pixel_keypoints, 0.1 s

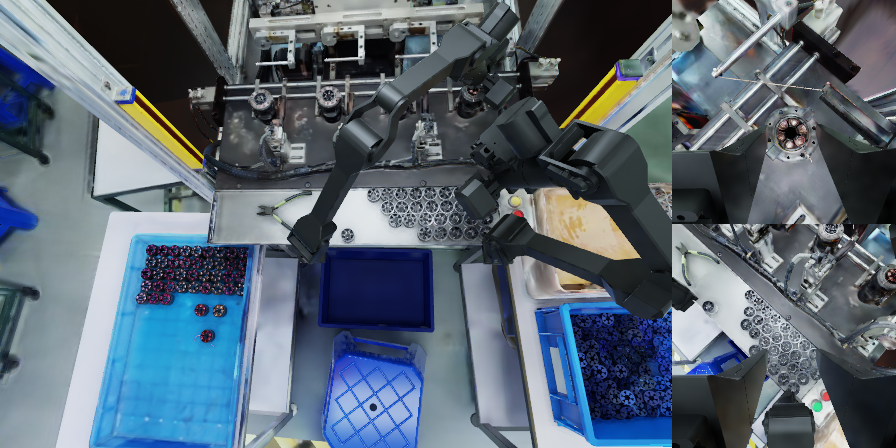R 269 -92 674, -22 -8 97, 74 -66 11, 44. L 337 -336 862, 45 -8 89, 67 69 -28, 44. Camera 1022, -11 -28 -95

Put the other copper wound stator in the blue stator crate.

R689421500630446500655410501 L633274514650309511627283513
